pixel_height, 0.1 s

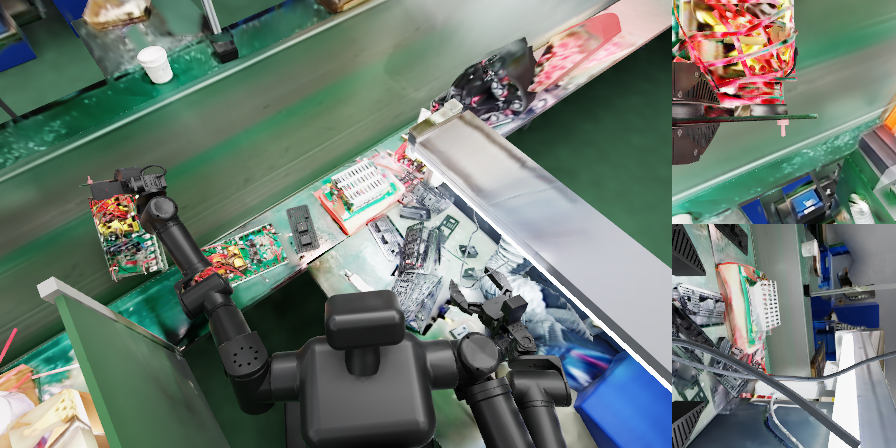R 344 1043 430, -35 26 90, 93 4 36, 108. L -715 998 732, -66 61 45, -10 -66 74, 16. Camera 1278, -2 87 49, 100 2 0

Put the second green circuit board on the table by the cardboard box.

L114187285500486502484
